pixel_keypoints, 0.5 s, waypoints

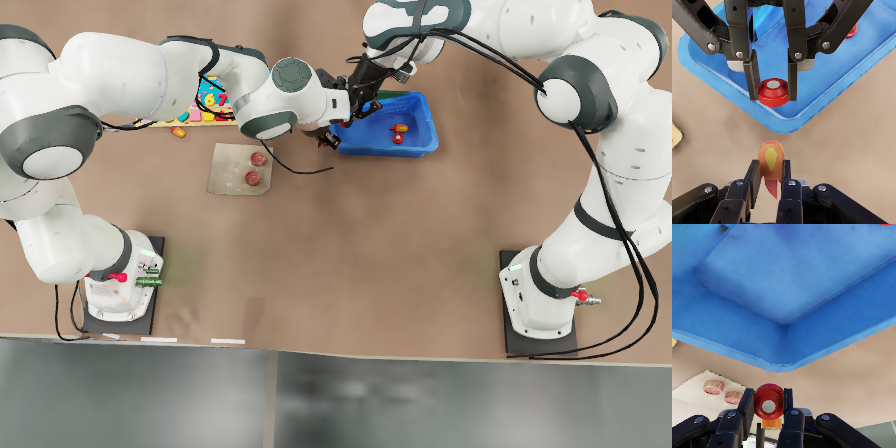R 23 -269 1197, -44 68 59, 73 65 -21, 29. L -33 -215 1177, 14 15 98, 74 65 -21, 21. Camera 1190, 0 -30 -95

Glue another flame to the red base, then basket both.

R531284500506340498512347503 L483340504495370505489363501
